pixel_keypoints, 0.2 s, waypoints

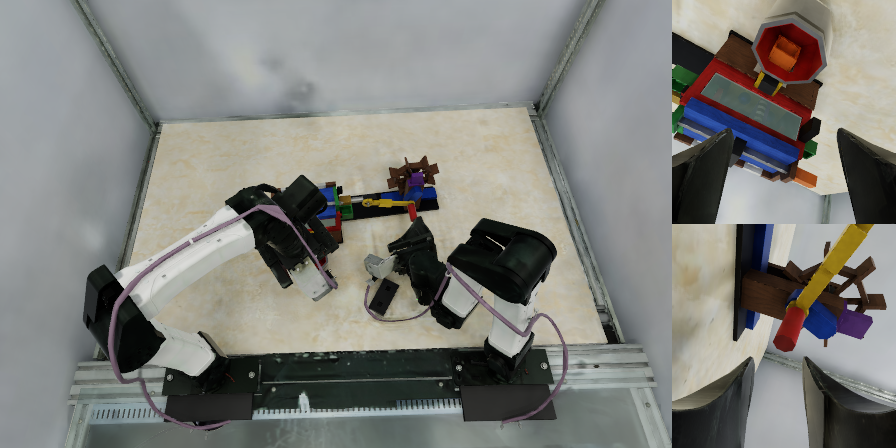R 193 10 1024, -20 -68 71, -25 -67 -70, 38. L -78 42 899, 23 34 91, -79 61 -2, 79. Camera 963, -4 -51 -86

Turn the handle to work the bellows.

R596552506579509505576485505 L443501500443552500483507500
